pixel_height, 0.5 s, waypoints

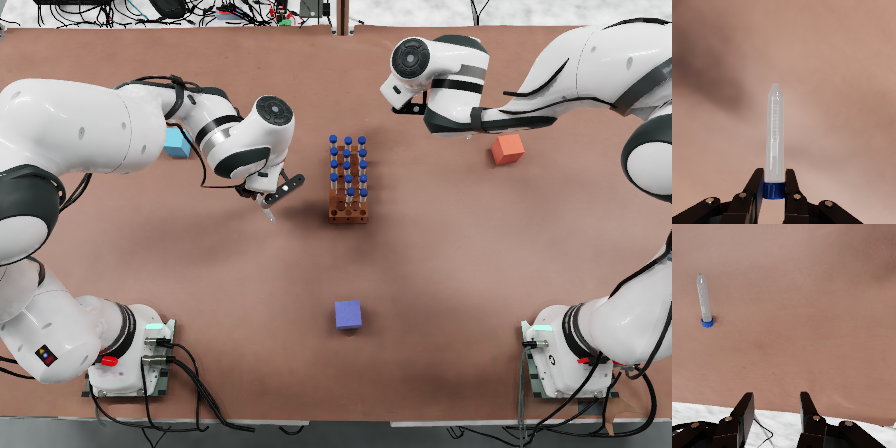R 226 857 713, 26 81 52, -96 20 18, 42. L -215 949 438, -28 96 -3, -72 -24 -65, 21. Camera 1045, -1 94 35, 100 1 0

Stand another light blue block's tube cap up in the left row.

R448076163477517497499 L260188123523523519480
